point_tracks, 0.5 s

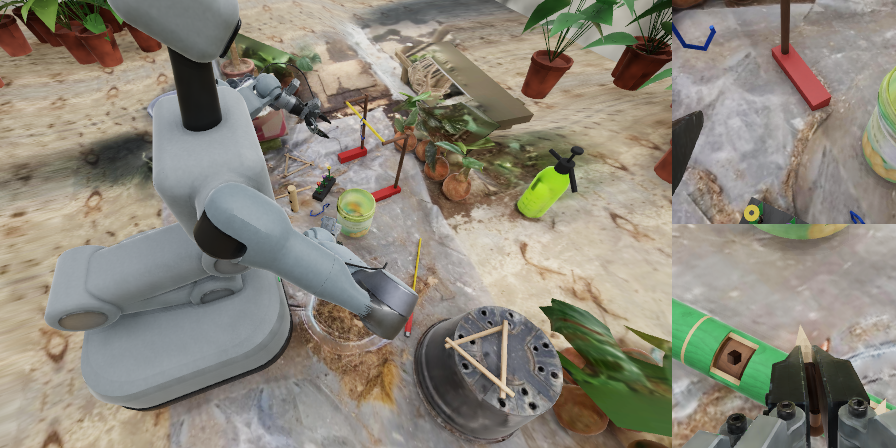R -1 86 1194, 20 10 98, 94 27 -22, 7. L -24 -396 1256, 79 40 46, -6 80 -60, 101. Camera 1149, 0 -60 -80
0: (329.3, 244.1, 1.077)
1: (332.7, 244.3, 1.197)
2: (338.9, 246.2, 1.191)
10: (306.7, 114.6, 1.201)
11: (329.3, 139.7, 1.220)
12: (331.2, 122.4, 1.293)

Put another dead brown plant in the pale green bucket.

0: (342.9, 206.4, 1.047)
1: (343.9, 207.5, 1.167)
2: (348.9, 207.3, 1.164)
